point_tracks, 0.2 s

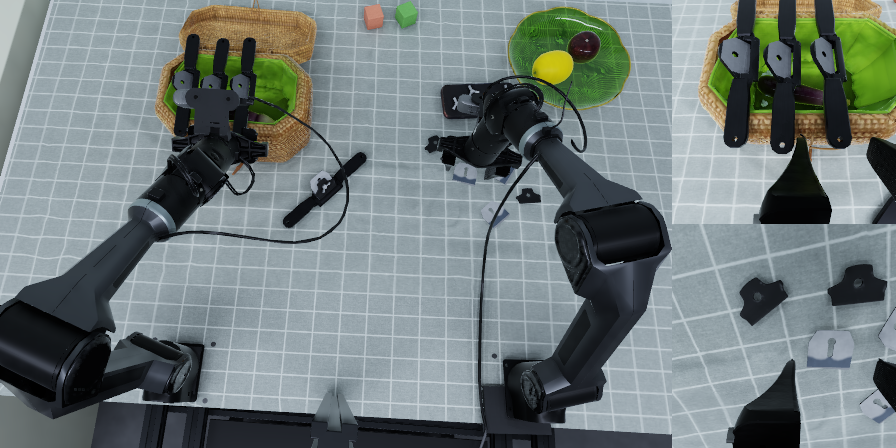R 251 -106 913, -1 28 96, 97 23 -6, 68. L -178 -148 810, 0 -39 92, 100 6 2, 54. Camera 878, 0 -30 -95
0: (488.1, 139.5, 0.798)
1: (445.8, 162.8, 0.916)
2: (491.6, 173.2, 0.911)
10: (213.2, 154.1, 0.699)
11: (252.1, 137.2, 0.811)
12: (207.8, 134.5, 0.809)

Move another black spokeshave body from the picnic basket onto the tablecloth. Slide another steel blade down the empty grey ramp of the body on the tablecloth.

0: (488.1, 139.5, 0.798)
1: (445.3, 162.7, 0.916)
2: (492.0, 173.3, 0.911)
10: (213.7, 147.1, 0.689)
11: (255.5, 126.3, 0.796)
12: (210.6, 124.6, 0.797)
